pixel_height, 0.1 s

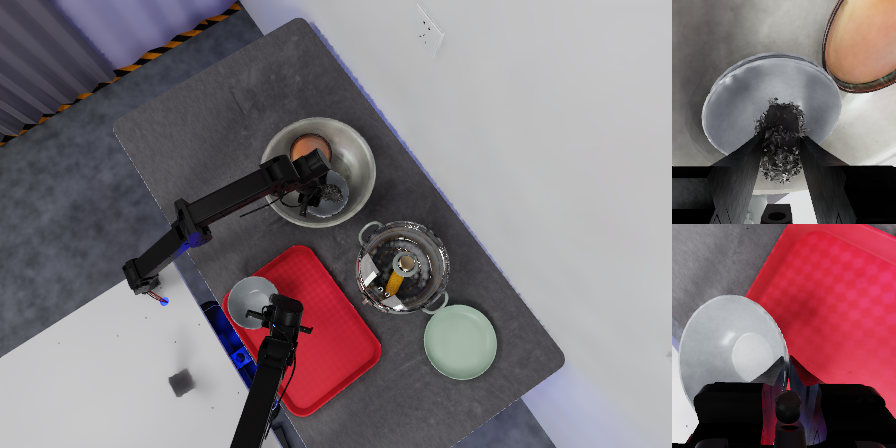R -168 1213 33, -21 87 44, 89 35 -28, 4. L -50 1196 362, 34 93 10, 27 -20 94, 33. Camera 1300, -1 98 22, 100 1 0

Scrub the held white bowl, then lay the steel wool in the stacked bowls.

R277310087500500500496 L322189103501500501467
